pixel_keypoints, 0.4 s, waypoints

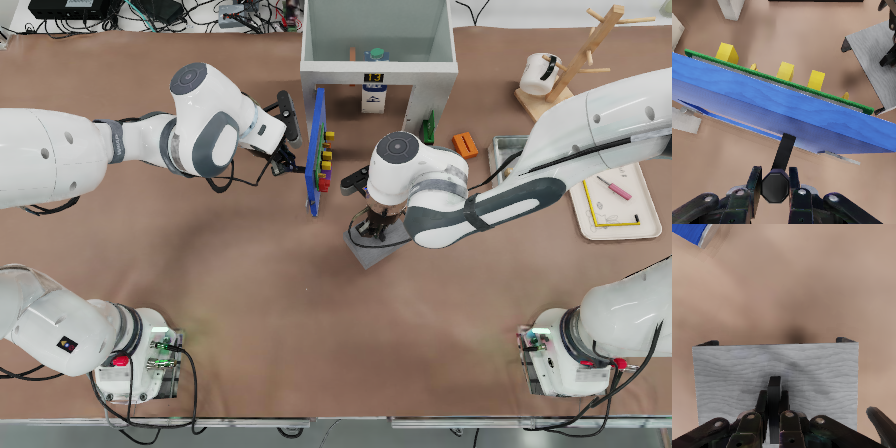R 106 19 987, 0 43 90, 83 -50 25, 10. L -109 -145 946, 37 25 90, 24 91 -35, 23. Camera 1043, -1 -35 -94

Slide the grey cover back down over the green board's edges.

R546410379534477368543477363 L428377500455415504454404496
